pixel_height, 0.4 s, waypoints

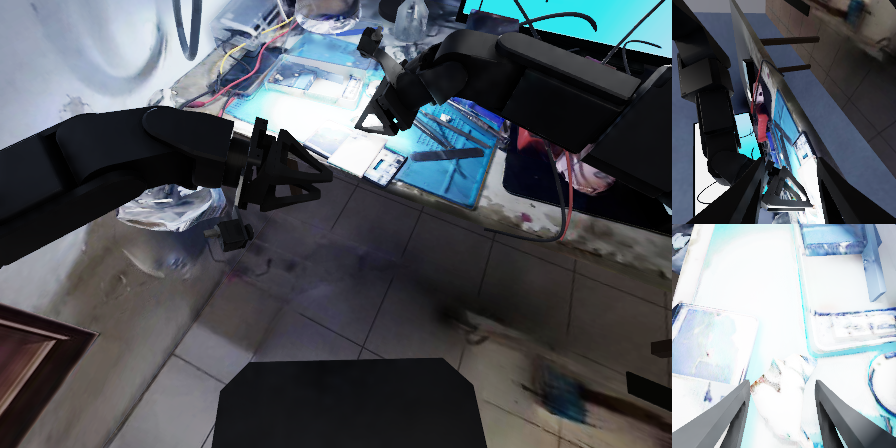R 52 357 425, -62 74 27, 41 1 91, 49. L -25 301 235, 92 40 1, -40 92 4, 40. Base. Camera 374, 0 86 51, 100 0 0

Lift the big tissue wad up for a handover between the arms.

R365117017501501499501 L317184073500500500499 B500500500
